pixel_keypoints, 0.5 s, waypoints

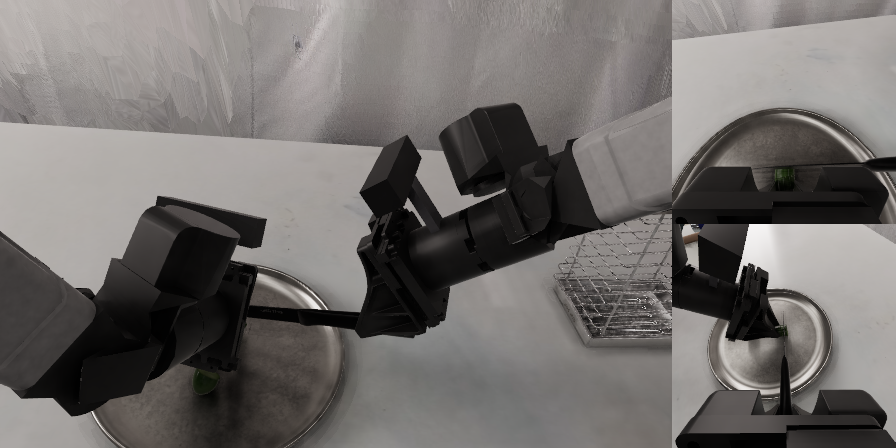R 33 100 512, -78 37 50, 28 -50 82, 14. L -119 123 551, 15 -1 99, 97 22 -14, 20. Camera 464, 8 -78 -62

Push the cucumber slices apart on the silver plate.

R641617514531682524536662501 L339719500405676500375664499
